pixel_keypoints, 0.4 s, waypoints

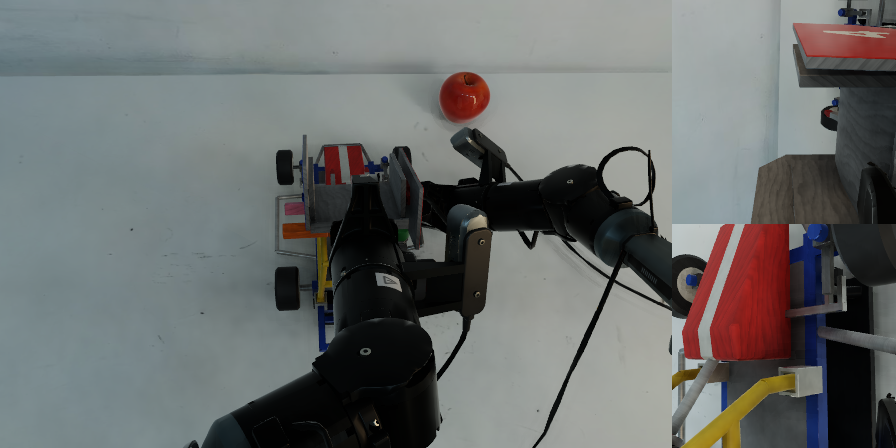R 105 -14 744, -67 5 74, 71 33 62, 5. L 23 2 513, -4 -41 91, 3 91 41, 10. Camera 684, 0 -53 -85

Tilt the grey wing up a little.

R654474500572480502581488498 L537595507525531513525464500
